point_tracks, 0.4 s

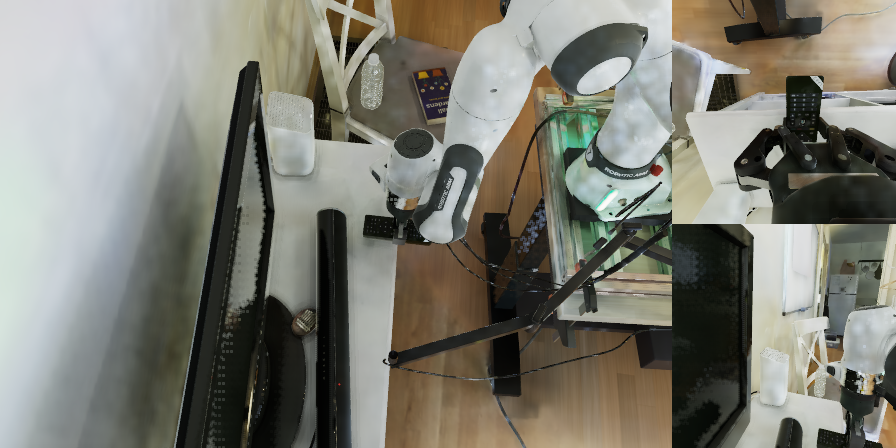R 146 11 1380, 1 46 89, -13 88 -45, 54. Camera 1296, 1 -46 -89
0: (403.9, 203.4, 1.273)
1: (400.5, 214.8, 1.396)
2: (397.9, 243.3, 1.363)

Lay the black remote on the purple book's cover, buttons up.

0: (402.4, 203.6, 1.273)
1: (398.1, 222.5, 1.388)
2: (396.9, 235.6, 1.372)
